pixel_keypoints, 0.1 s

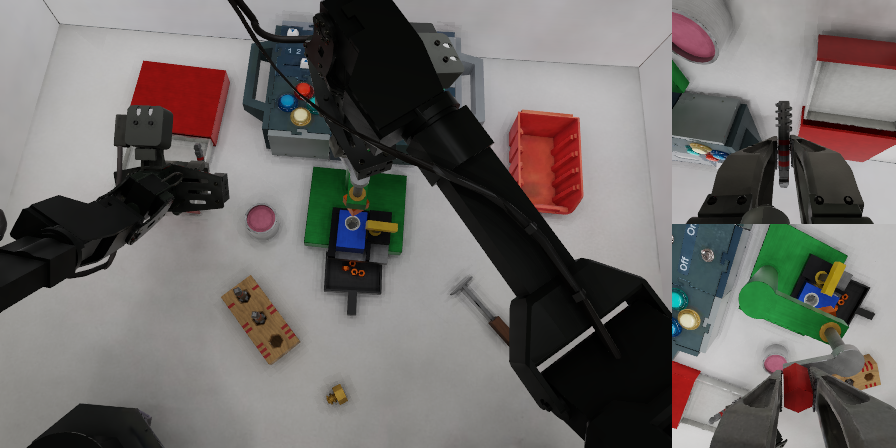R 9 -95 559, -1 30 95, 34 90 -28, 18. L -205 -83 723, 17 -37 91, -99 -6 16, 10. Camera 774, 1 -29 -96

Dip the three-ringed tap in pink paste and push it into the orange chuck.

R511289500506367496511389504 L326471499366423490378427492
